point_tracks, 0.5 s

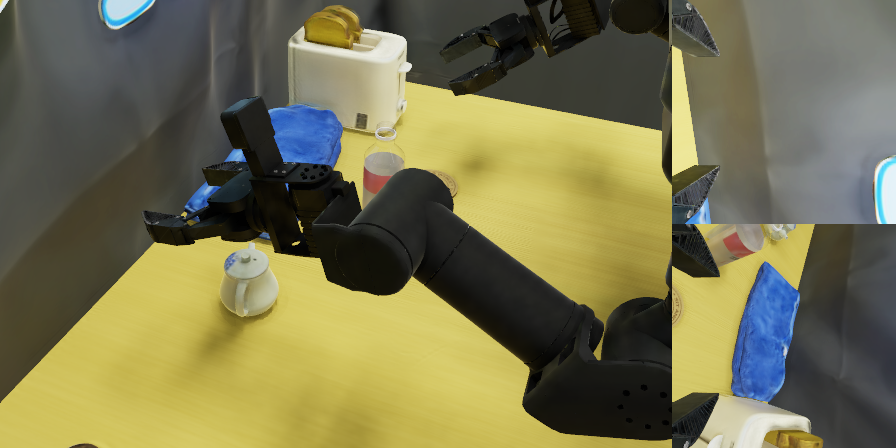R 169 -249 1122, -86 39 32, -1 -64 77, 108. L -210 -35 837, -82 -10 56, 52 -53 67, 106. Camera 711, 0 -77 -64
0: (503.6, 42.1, 1.084)
1: (441.2, 94.6, 1.073)
2: (432.0, 59.1, 1.172)
10: (239.3, 204.0, 0.770)
11: (201.9, 172.1, 0.879)
12: (132.5, 222.4, 0.795)

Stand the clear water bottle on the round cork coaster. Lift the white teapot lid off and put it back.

0: (502.3, 73.1, 1.059)
1: (441.7, 127.3, 1.036)
2: (425.4, 88.7, 1.135)
10: (270.4, 224.4, 0.778)
11: (232.5, 193.3, 0.889)
12: (169.1, 239.4, 0.814)
